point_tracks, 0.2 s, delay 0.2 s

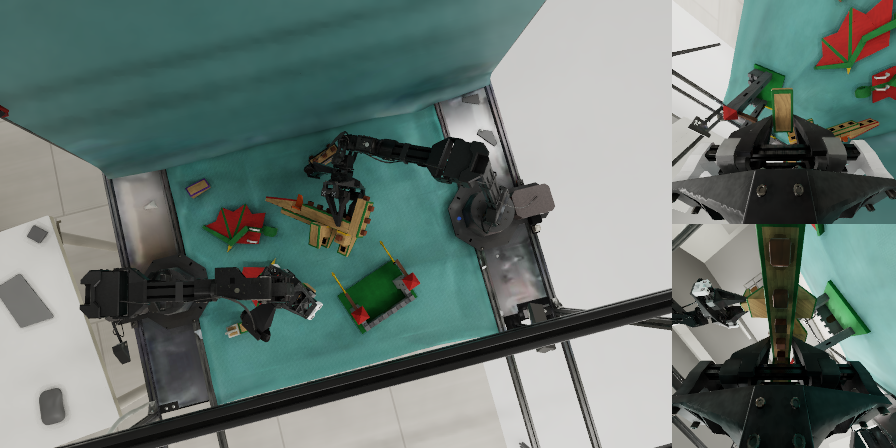R 15 -5 1300, -11 99 4, 52 3 85, 31. L -76 166 1216, 34 16 93, -73 -57 37, 31. Camera 1495, 1 -12 -99
0: (346.6, 176.2, 1.295)
1: (336.6, 221.8, 1.278)
2: (346.6, 222.4, 1.321)
10: (283.5, 290.1, 1.105)
11: (297.6, 285.6, 1.225)
12: (312.3, 298.5, 1.207)

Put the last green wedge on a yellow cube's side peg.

0: (346.6, 176.2, 1.295)
1: (339.7, 222.0, 1.291)
2: (343.7, 222.2, 1.308)
10: (295.4, 247.2, 1.118)
11: (320.4, 245.7, 1.226)
12: (326.8, 248.8, 1.216)
